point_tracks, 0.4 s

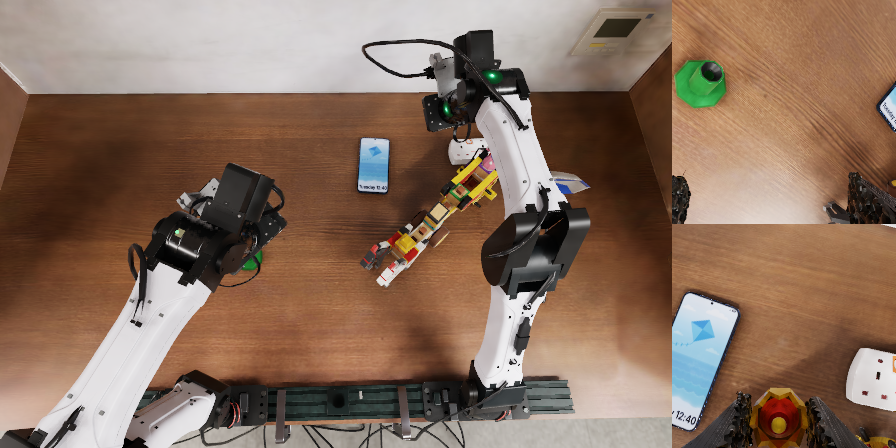R 206 -224 835, -12 -10 99, 97 -23 10, 23. L -140 13 684, 0 -6 100, 72 -69 -4, 74. Camera 860, 1 -39 -92
0: (459.8, 105.3, 0.717)
1: (425.3, 118.5, 0.833)
2: (444.9, 114.3, 0.837)
10: (236.4, 238.8, 0.564)
11: (273.6, 212.5, 0.682)
12: (234.2, 250.7, 0.686)

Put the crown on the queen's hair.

0: (494.9, 104.8, 0.672)
1: (453.5, 116.6, 0.787)
2: (472.6, 112.6, 0.791)
10: (236.5, 238.8, 0.564)
11: (273.6, 212.6, 0.682)
12: (234.3, 250.6, 0.686)
